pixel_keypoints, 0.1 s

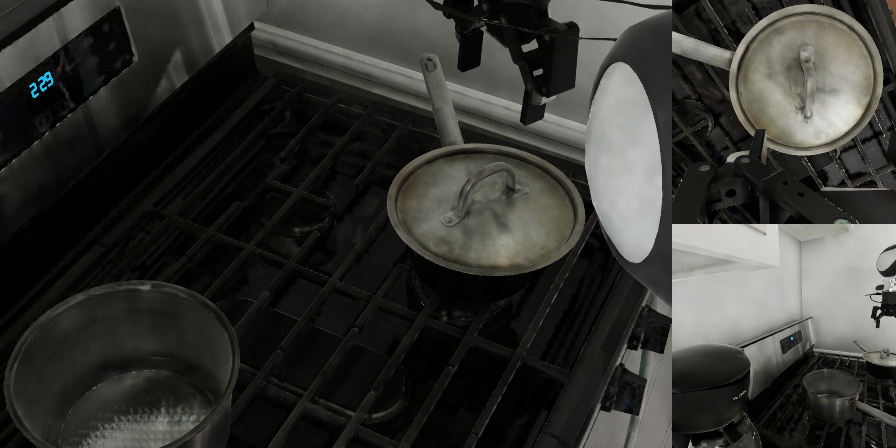R 146 -115 920, 0 73 69, 51 59 -63, 88. Camera 801, 0 -73 -68

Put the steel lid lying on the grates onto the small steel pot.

done
